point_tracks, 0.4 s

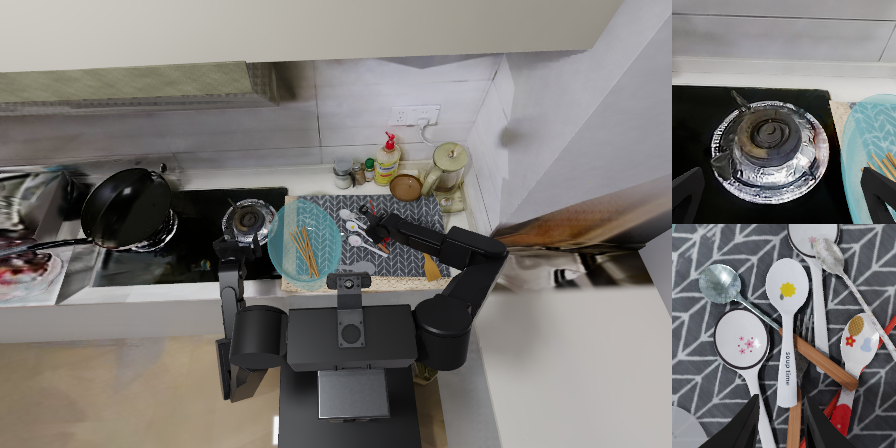R 131 33 1372, -30 18 94, 68 -65 34, 27. L -321 43 1238, -3 -64 77, 100 -7 -2, 99. Camera 1298, -2 -48 -88
0: (384.5, 227.2, 1.260)
1: (366.9, 236.9, 1.364)
2: (375.0, 228.6, 1.380)
10: (234.5, 261.9, 1.146)
11: (258.6, 235.4, 1.237)
12: (223.6, 237.7, 1.240)

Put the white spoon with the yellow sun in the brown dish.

0: (384.2, 227.7, 1.270)
1: (366.5, 237.0, 1.375)
2: (374.7, 228.6, 1.391)
10: (234.6, 261.9, 1.146)
11: (258.7, 235.3, 1.237)
12: (223.7, 237.7, 1.240)
